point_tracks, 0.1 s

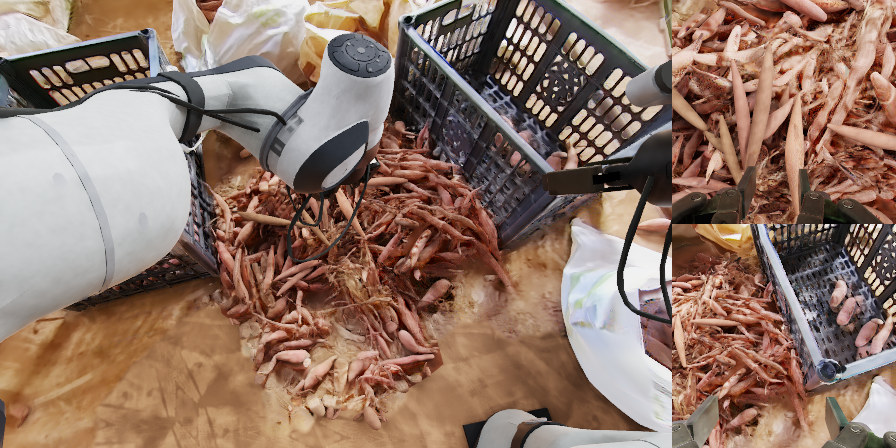R 314 -61 472, -8 -6 99, 98 -16 7, 88. L 8 -59 708, -4 33 94, 91 -37 17, 38. Camera 801, -3 -42 -91
0: (670.0, 168.5, 0.353)
1: (538.7, 183.7, 0.468)
2: (616.4, 170.7, 0.476)
10: (343.4, 163.7, 0.595)
11: (353.5, 188.3, 0.713)
12: (326.2, 199.1, 0.703)

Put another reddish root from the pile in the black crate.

10: (346.0, 168.2, 0.622)
11: (355.8, 190.5, 0.741)
12: (330.0, 201.0, 0.732)
